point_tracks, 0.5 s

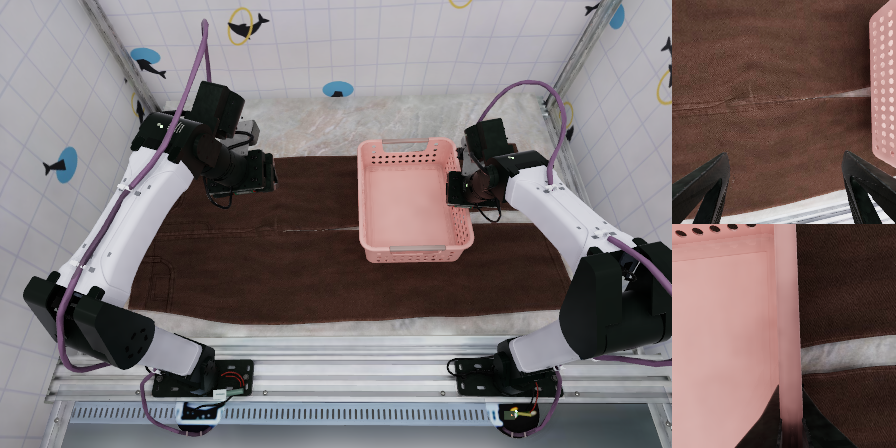R 264 -61 852, -5 8 100, 100 6 4, 7. L -148 -75 742, 26 15 95, 96 -9 -25, 68. Camera 845, -4 -49 -87
0: (481.2, 186.0, 0.733)
1: (452.0, 195.5, 0.851)
2: (464.1, 196.3, 0.853)
10: (223.7, 165.9, 0.628)
11: (279.5, 181.4, 0.731)
12: (236.7, 186.8, 0.754)

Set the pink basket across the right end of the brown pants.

0: (529.5, 185.5, 0.720)
1: (492.1, 193.9, 0.838)
2: (501.1, 194.3, 0.840)
10: (217.3, 167.4, 0.629)
11: (270.3, 179.3, 0.739)
12: (226.2, 185.5, 0.755)
